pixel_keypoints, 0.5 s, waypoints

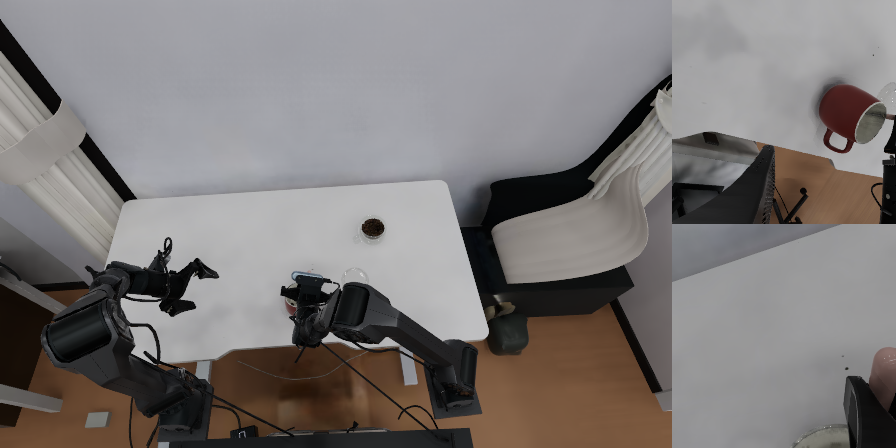R -83 157 1111, -7 -47 88, 97 16 17, 10. L -344 168 991, 53 22 82, 61 -77 -19, 99. Camera 1139, -2 -54 -84

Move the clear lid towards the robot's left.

R472622497462579495482583500 L326591500381570499354624501
